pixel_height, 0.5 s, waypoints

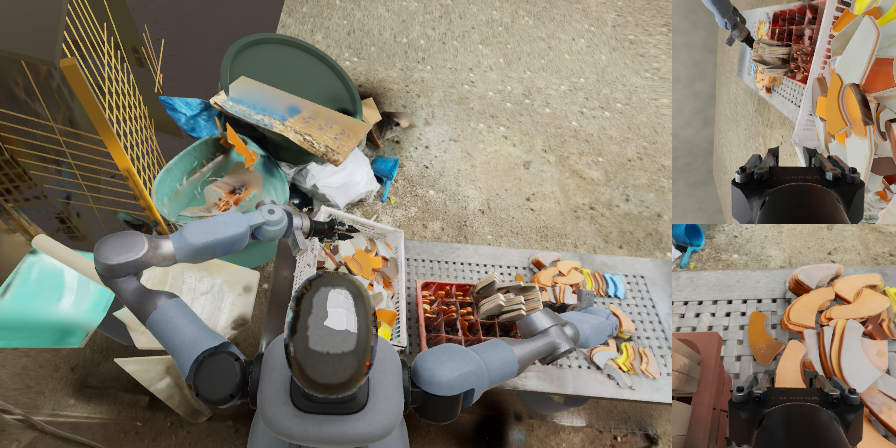R 808 1388 534, 3 85 53, 99 3 -11, 37. L 77 1051 625, 80 56 22, -54 83 -15, 33. Camera 1447, 2 85 53, 100 -2 0

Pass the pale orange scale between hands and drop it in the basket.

R569298205499500500497 L354234396500500500499
